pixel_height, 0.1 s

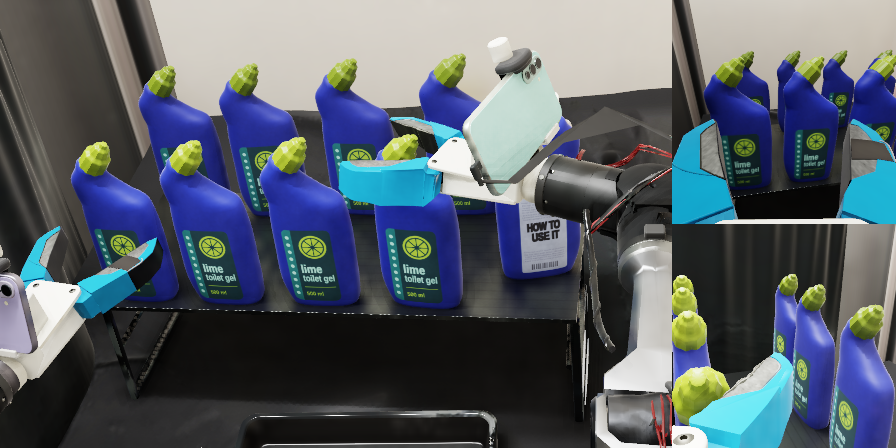R -42 516 870, -80 -1 60, 59 4 80, 89. L -330 549 813, 37 -1 93, 93 1 -37, 111. Camera 883, -9 57 82, 99 16 0

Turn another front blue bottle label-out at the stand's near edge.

R379169338494500497515 L109240334500500500499
